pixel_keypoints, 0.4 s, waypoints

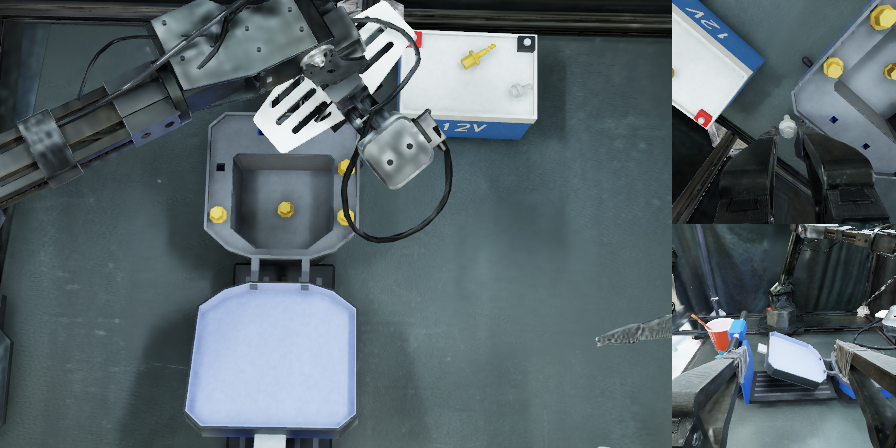R 192 120 562, -100 -3 -3, 3 -98 18, 69. L 10 -119 781, 17 10 98, -75 66 6, 13. Camera 883, -1 -19 -98

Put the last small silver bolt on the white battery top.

R899763500 L537279525584321508584291511
